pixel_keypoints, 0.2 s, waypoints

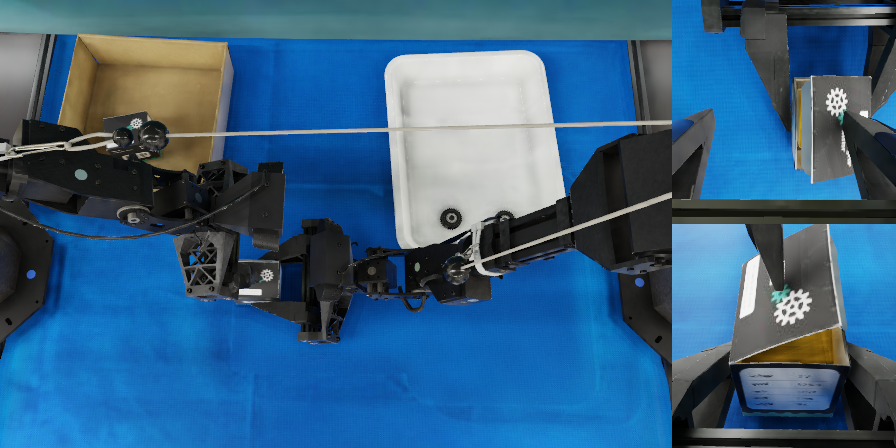R -93 77 793, -94 9 34, 1 -96 29, 47. L -95 27 743, 45 28 85, -3 95 -30, 69. Camera 801, -1 -30 -95

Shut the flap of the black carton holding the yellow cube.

R516581500427625501429554499 L360494516420592513424482515
